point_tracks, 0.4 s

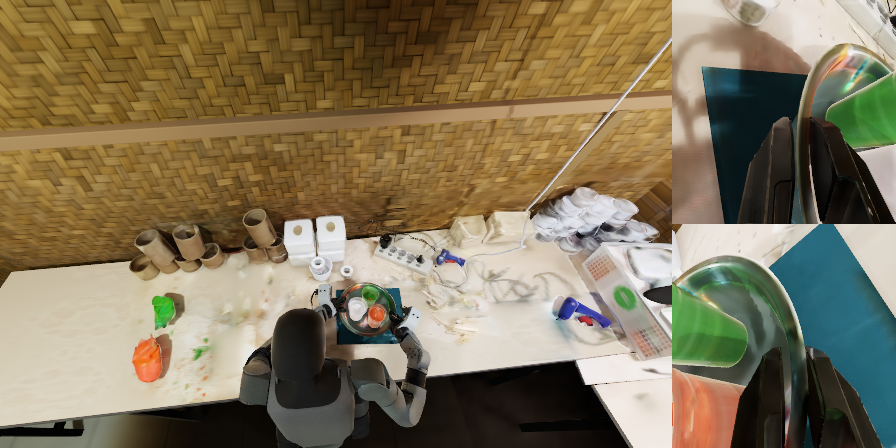R 214 341 1034, -14 -29 95, 76 58 29, 9. L 27 292 1071, 57 -19 80, 77 -19 -60, 9. Camera 1088, -1 -62 -79
0: (404.7, 335.5, 0.921)
1: (389.8, 312.3, 1.030)
2: (395.3, 316.1, 1.039)
10: (324.4, 312.3, 0.976)
11: (345.9, 298.4, 1.062)
12: (340.1, 298.6, 1.080)

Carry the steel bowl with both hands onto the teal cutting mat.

0: (405.8, 336.0, 0.923)
1: (392.1, 312.7, 1.033)
2: (395.8, 315.2, 1.039)
10: (326.6, 312.5, 0.978)
11: (347.2, 298.5, 1.066)
12: (343.1, 298.6, 1.078)
